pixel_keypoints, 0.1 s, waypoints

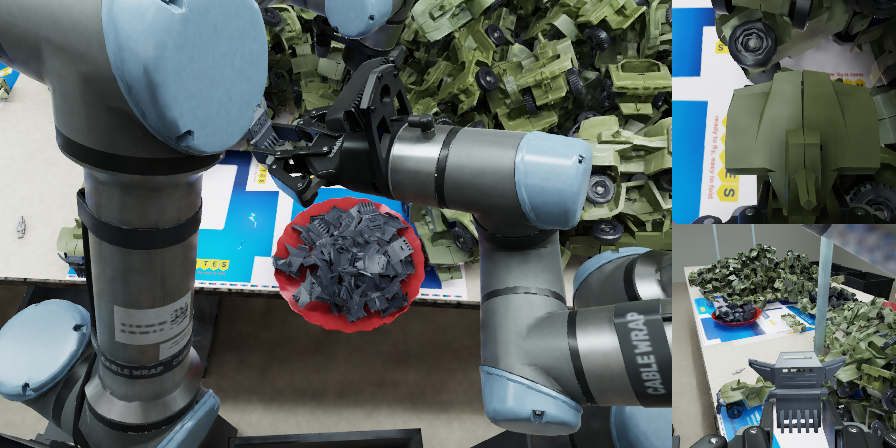R -74 -93 529, -83 -19 52, 46 -77 45, 37. L 10 -214 882, -30 55 78, 2 -81 58, 41. Camera 731, -1 -53 -85

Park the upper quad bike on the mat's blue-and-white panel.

R525398498432389514441370483 L526258500505329487505340513
